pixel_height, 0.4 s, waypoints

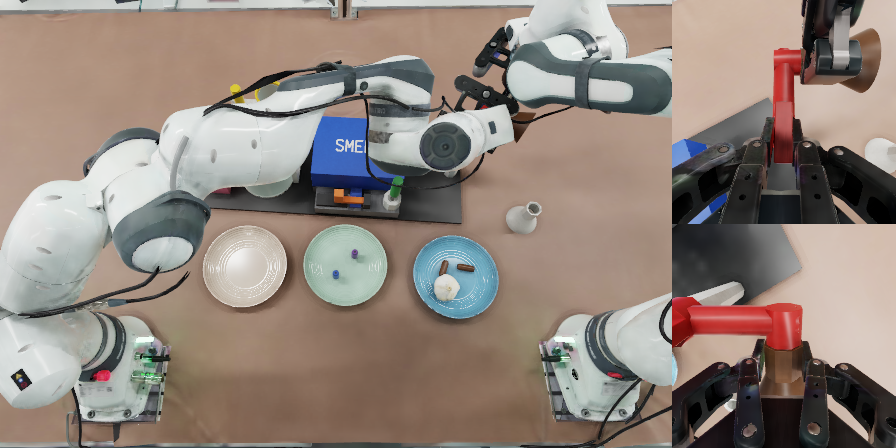R 364 846 572, 0 100 0, 56 1 83, 34. L 280 810 509, 37 75 55, 83 0 -56, 14. Camera 1034, -1 94 34, 100 1 0

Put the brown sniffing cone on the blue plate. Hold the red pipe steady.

R509119188500500500466 L471130224500500500486
